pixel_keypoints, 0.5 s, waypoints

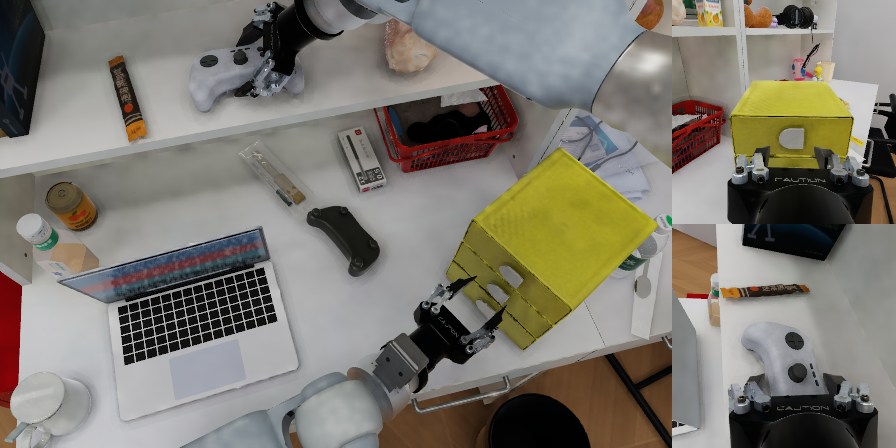R -135 -215 745, -65 16 75, -2 -98 20, 72. L 214 100 757, 72 -41 56, 65 68 -35, 56. Camera 922, 0 -46 -89

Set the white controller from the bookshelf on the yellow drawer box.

R455213455403298465404245455 L598670499671636499629575501
